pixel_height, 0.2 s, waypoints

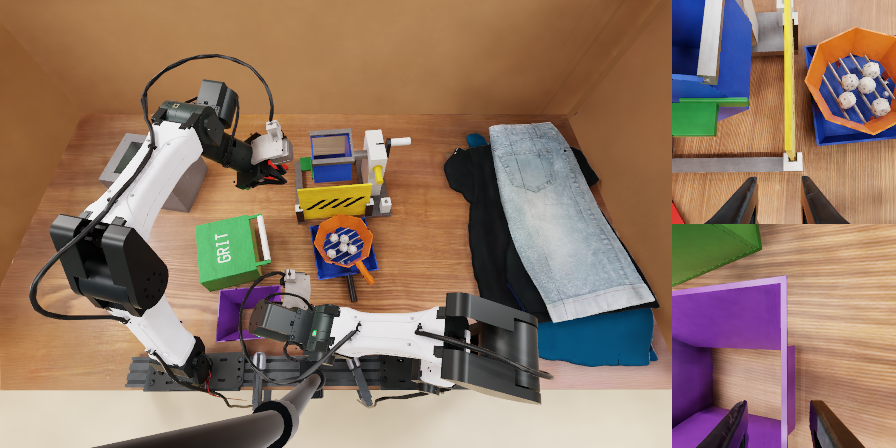R -124 742 165, -46 80 38, 88 46 8, 30. L -119 591 425, 63 77 12, 10 7 -99, 22. Camera 805, 0 89 46, 100 0 0

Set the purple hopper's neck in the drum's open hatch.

R279313062500500500470 L280176214500500500501
